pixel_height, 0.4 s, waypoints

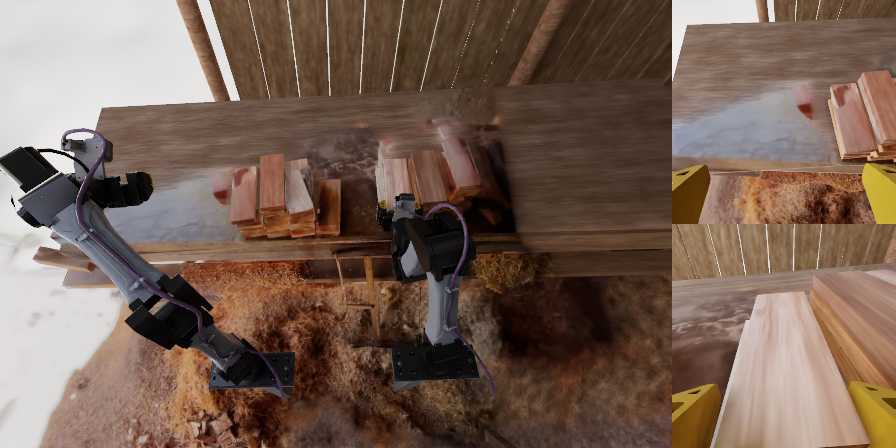R 177 888 580, 5 16 99, 100 -1 -5, 76. L -468 598 451, -3 65 76, 100 0 4, 93. Camera 959, -1 87 50, 100 1 0

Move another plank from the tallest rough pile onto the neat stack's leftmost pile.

R398204069500500501497 L121182361500500500500
